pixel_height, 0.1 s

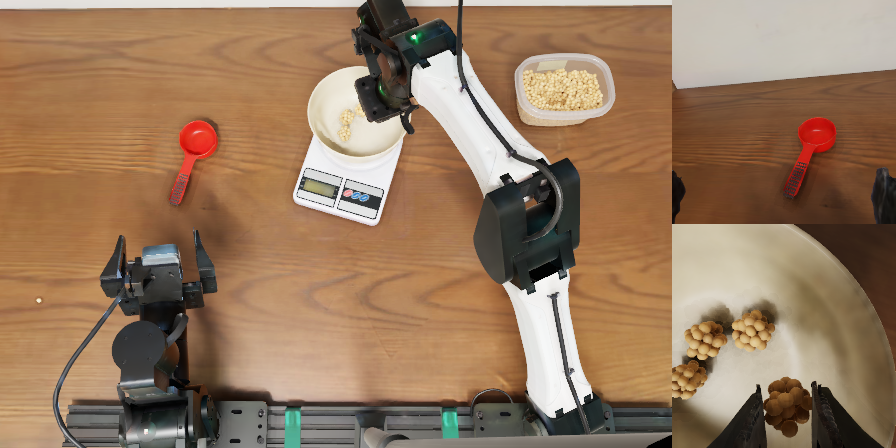R 69 800 471, -10 96 26, 93 -1 37, 20. L -245 727 217, -17 13 98, 97 17 15, 90. Camera 905, -1 95 32, 100 1 0

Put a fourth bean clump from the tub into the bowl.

R379112086499500501499 L160242177500500500500
